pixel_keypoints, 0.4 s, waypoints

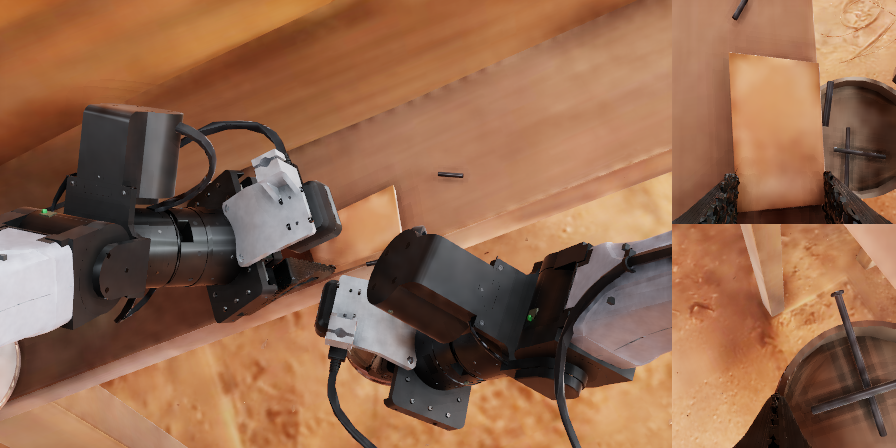R 38 122 857, -47 28 84, 22 -88 42, 1. L -20 18 837, 75 1 67, 28 90 -33, 44. Camera 710, -22 -47 -86

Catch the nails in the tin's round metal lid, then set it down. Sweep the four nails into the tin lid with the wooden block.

R637663499551732495553706494 L345575487482647480466551486
